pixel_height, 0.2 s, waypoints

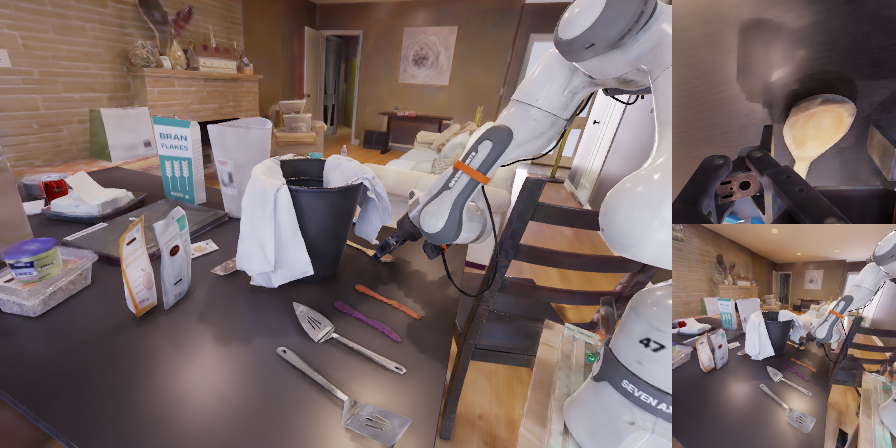R 160 461 832, -45 83 33, -63 -3 -77, 71. Camera 480, 2 41 91, 100 -5 0

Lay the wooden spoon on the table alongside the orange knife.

R382255015500501500499
